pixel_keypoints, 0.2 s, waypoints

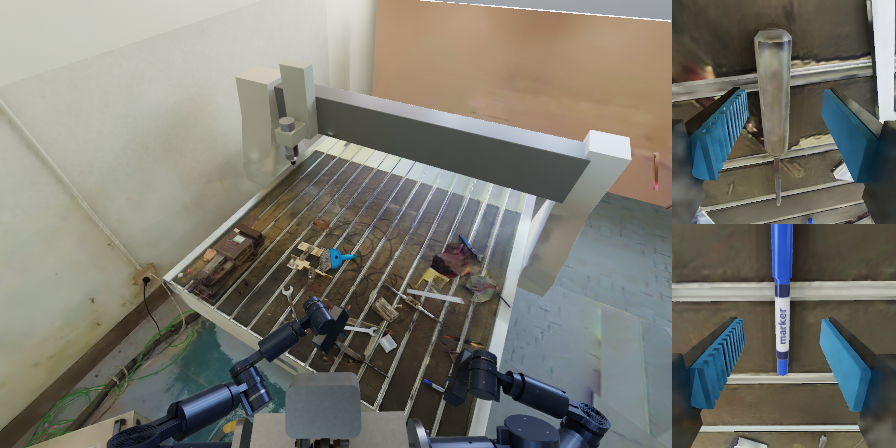R 392 571 1087, -6 65 76, -51 63 -58, 45. L 20 463 1217, 32 65 69, 54 -72 43, 43. Camera 1257, -3 -69 -72

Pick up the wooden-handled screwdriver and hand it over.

R623728500614731497608753503 L495657503508667501501684505
